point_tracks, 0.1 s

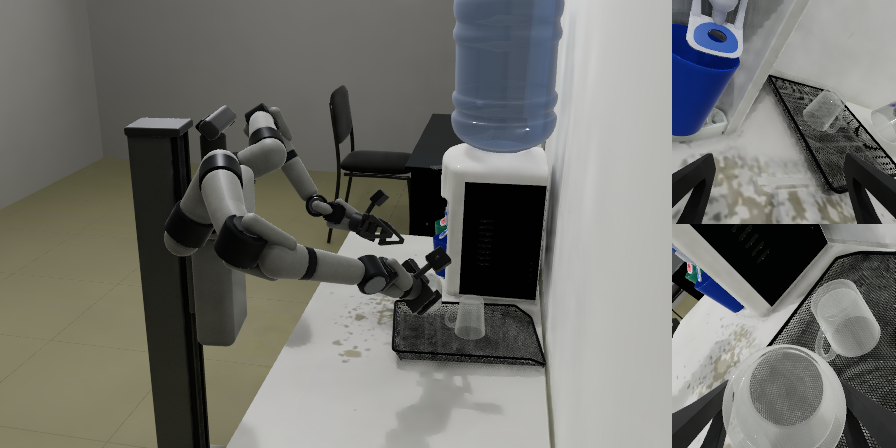R 209 145 1696, 52 11 85, 54 72 -43, 66. L 160 37 2043, 81 33 -49, -45 -21 -87, 82. Base. Camera 873, 0 -94 -34
0: (404.1, 285.7, 1.595)
1: (416.5, 273.6, 1.714)
2: (438.8, 302.3, 1.678)
10: (358.5, 223.1, 2.102)
11: (387.3, 233.8, 1.999)
12: (401.3, 241.0, 2.087)
base: (0.000, 0.000, 0.000)

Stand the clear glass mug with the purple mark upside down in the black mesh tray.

0: (410.3, 283.4, 1.589)
1: (422.7, 278.0, 1.709)
2: (443.7, 303.2, 1.670)
10: (358.9, 221.4, 2.122)
11: (389.7, 233.6, 2.025)
12: (402.0, 237.1, 2.117)
